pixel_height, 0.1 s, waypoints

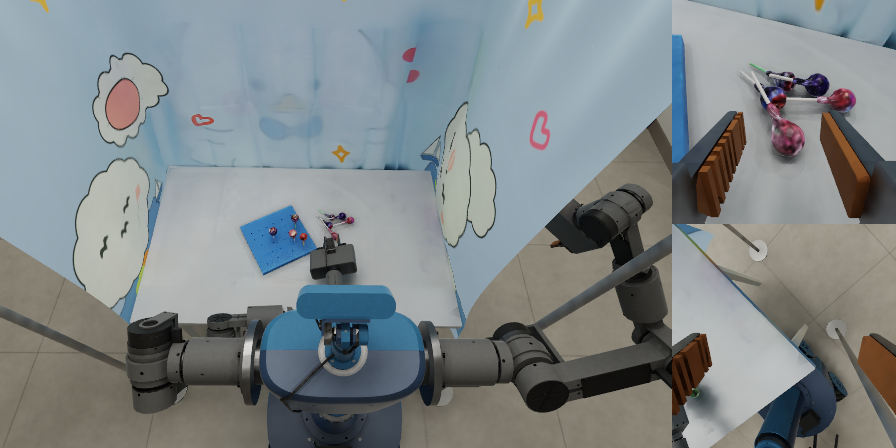R 520 847 475, -1 95 30, 71 22 -67, 68. L 8 1160 619, -3 40 92, 98 -19 12, 35. Camera 1229, 2 86 50, 100 -2 0

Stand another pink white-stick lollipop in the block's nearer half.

R543233382 L335242061501504498499
